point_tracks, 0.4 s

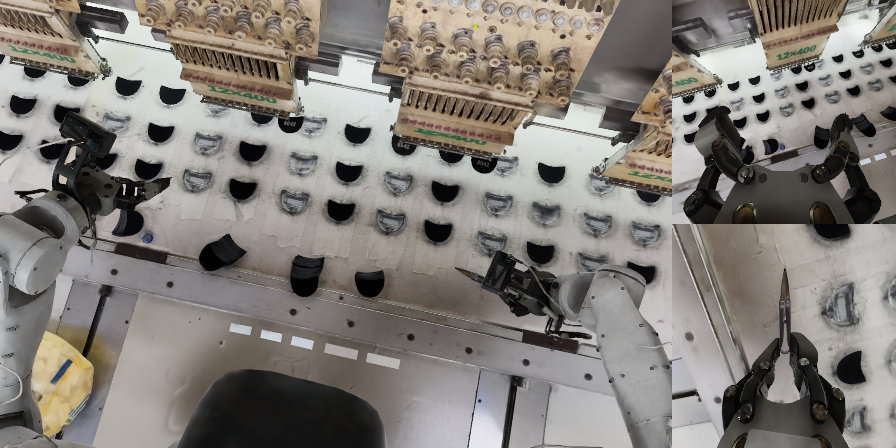R 314 122 1181, -48 0 88, 44 -86 24, 13. L -321 -100 991, 38 -56 74, 89 45 -11, 120. Camera 1194, 0 -27 -96
0: (551.6, 294.4, 1.076)
1: (498.8, 296.1, 1.177)
2: (505.3, 280.6, 1.185)
10: (82.4, 201.6, 0.902)
11: (171.5, 180.7, 0.983)
12: (96.5, 142.0, 0.999)

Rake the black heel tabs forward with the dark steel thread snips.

0: (557.0, 291.7, 1.051)
1: (503.8, 290.1, 1.154)
2: (507.8, 280.5, 1.159)
